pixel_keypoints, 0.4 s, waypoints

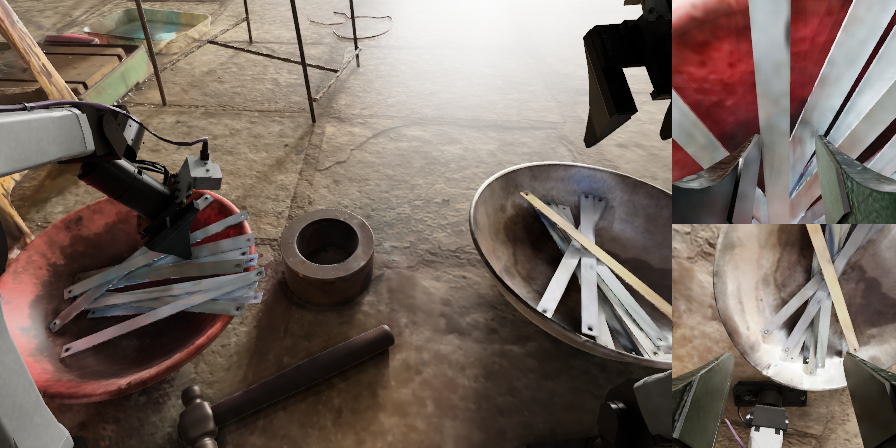R 339 -109 450, -2 28 96, 99 -9 5, 87. L -259 31 670, 51 48 71, 37 63 -69, 44. Camera 576, -3 -70 -72

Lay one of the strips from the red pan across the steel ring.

L288468502353538507350504500
